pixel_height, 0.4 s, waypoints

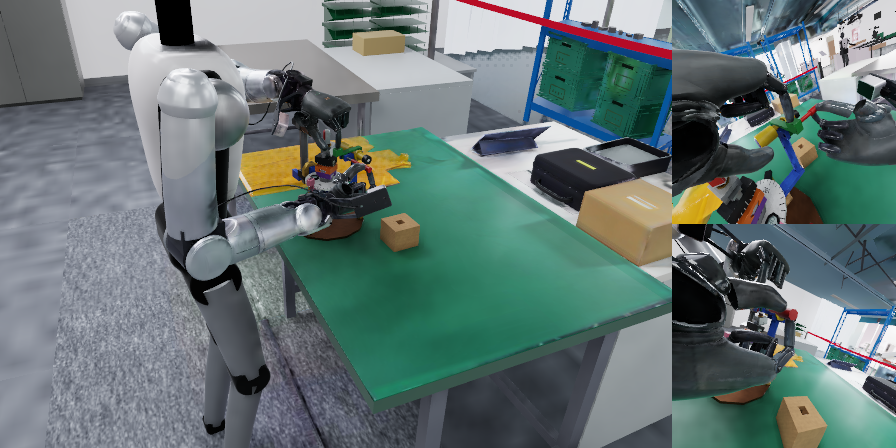R 70 527 1150, 25 -67 69, 61 67 42, 10, tips 60 135 56, 40 126 139, 26 100 68, 2 107 72, -20 113 68. L -12 499 1222, 31 91 -27, -57 41 72, 42, tips 54 -121 97, 5 -137 150, -8 -97 68, -29 -99 69, -49 -97 67. Camera 768, 0 51 86, 100 0 0

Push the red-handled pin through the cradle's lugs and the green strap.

R364167243500499500490t501500501i500500500m500500500r500500500 L330145269500500500504t500500500i500501500l500500500
